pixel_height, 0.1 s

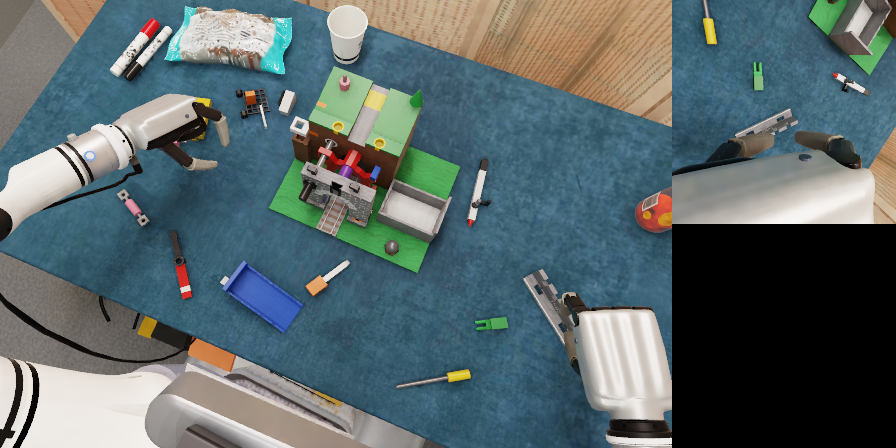R 298 582 47, -5 93 37, -13 -38 92, 19, tips -4 76 124, -2 120 131, -9 86 77, -27 86 72, -46 90 69. L -180 621 309, 65 71 -27, 41 -3 91, 27, tips -2 71 134, 0 122 141, 10 86 85, 28 87 81, 46 93 78. Camera 767, 0 95 30, 100 0 0

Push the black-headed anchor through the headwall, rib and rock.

R567324185500500500507t500500500i500499500m500500500 L260158145497499498508t500501500i500499500
